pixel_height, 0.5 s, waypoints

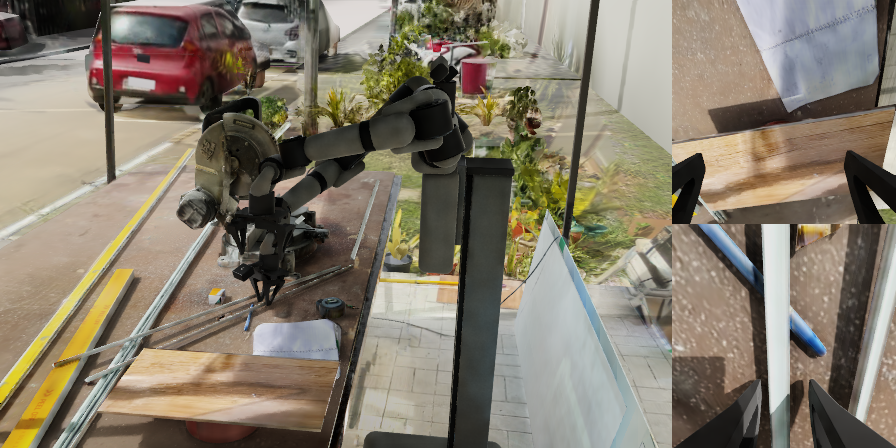R -193 832 1683, -13 98 -12, -74 -1 67, 30. L -164 577 1404, -3 100 -8, 96 1 -29, 89. Camera 853, 0 34 94, 100 0 0

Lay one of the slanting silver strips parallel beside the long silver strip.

R265301016500500500500 L262252276500500500501
